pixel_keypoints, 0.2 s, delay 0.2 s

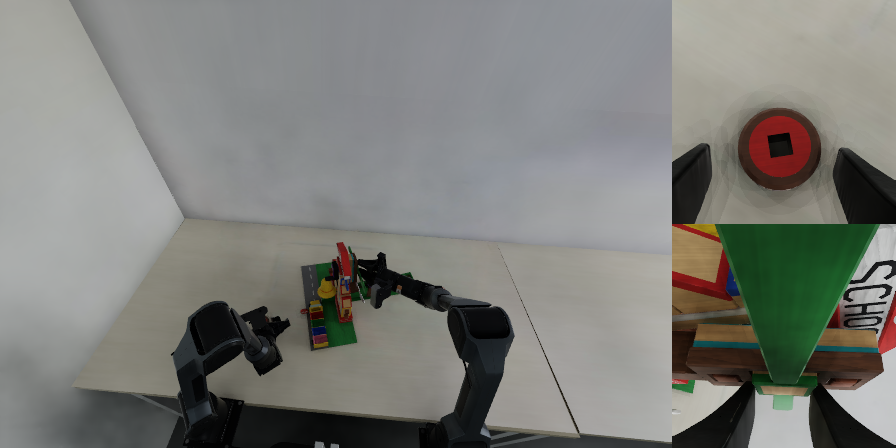R 80 141 875, -81 -29 51, -2 -85 -52, 30. L -245 333 878, -36 2 93, 89 -30 35, 70. Camera 906, 3 -69 -72

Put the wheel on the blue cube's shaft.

R558586501525571498525557505 L430669518440639517411658515
